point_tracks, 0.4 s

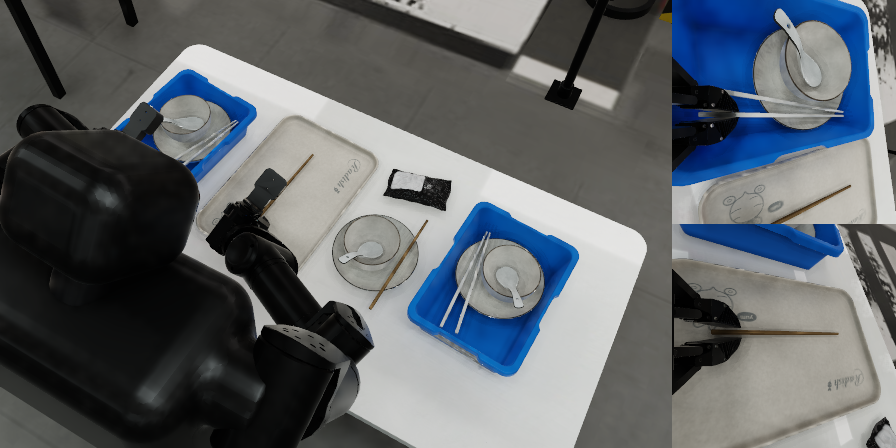R -171 -10 1478, 6 -9 99, 79 61 1, 13. L -369 -103 1509, 34 13 93, 73 58 -35, 6. Camera 1285, 0 -52 -86
0: (245.8, 224.2, 1.359)
1: (250.2, 214.4, 1.478)
2: (262.4, 223.8, 1.479)
10: (133.7, 165.1, 1.397)
11: (171.1, 180.1, 1.505)
12: (163.5, 173.5, 1.514)

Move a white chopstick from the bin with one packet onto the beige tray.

0: (249.6, 221.2, 1.329)
1: (254.0, 211.6, 1.448)
2: (266.6, 221.3, 1.448)
10: (131.0, 159.4, 1.380)
11: (168.1, 174.2, 1.488)
12: (162.2, 169.1, 1.495)
